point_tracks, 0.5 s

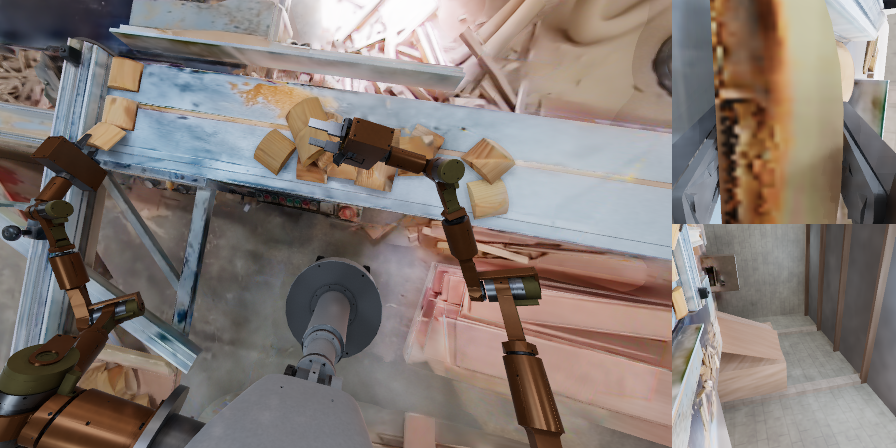R -46 -196 498, -96 -24 -12, 13 -1 -99, 84. L -818 -277 769, 0 -87 49, 2 -49 -87, 28. Base. Head 12 46. Camera 762, -8 -2 -100
0: (367.3, 149.1, 0.512)
1: (314.2, 142.5, 0.550)
2: (315.8, 122.9, 0.447)
10: (72.0, 168.5, 0.711)
11: (85.4, 135.6, 0.749)
12: (98.3, 147.0, 0.790)
base: (0.000, 0.000, 0.000)
head: (0.211, 0.804)

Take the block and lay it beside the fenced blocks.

0: (367.4, 149.1, 0.513)
1: (314.3, 142.3, 0.549)
2: (315.9, 123.0, 0.447)
10: (74.4, 169.0, 0.719)
11: (85.4, 134.6, 0.751)
12: (102.1, 149.5, 0.806)
head: (0.209, 0.803)
